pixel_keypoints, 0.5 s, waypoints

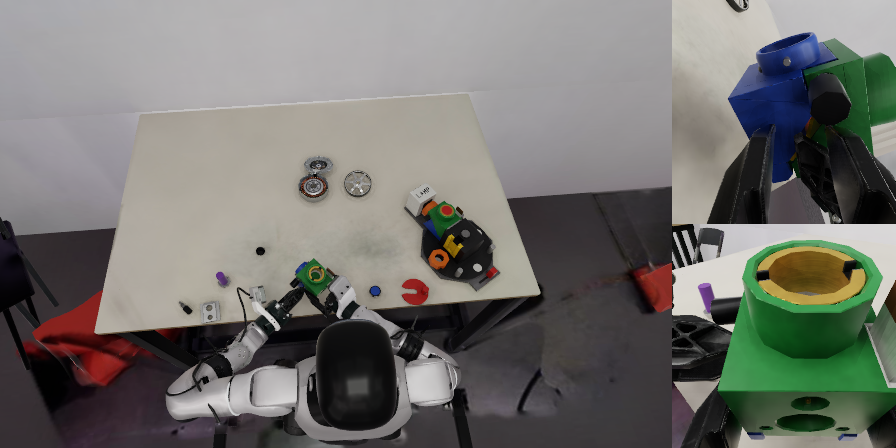R -50 150 1015, -75 -53 40, 67 -63 40, 63. L -91 168 1000, 67 -63 40, 38 -18 -91, 29. Camera 1049, 0 -50 -87

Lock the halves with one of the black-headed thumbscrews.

R516631500471601502489574496 L421642487460588481454591489
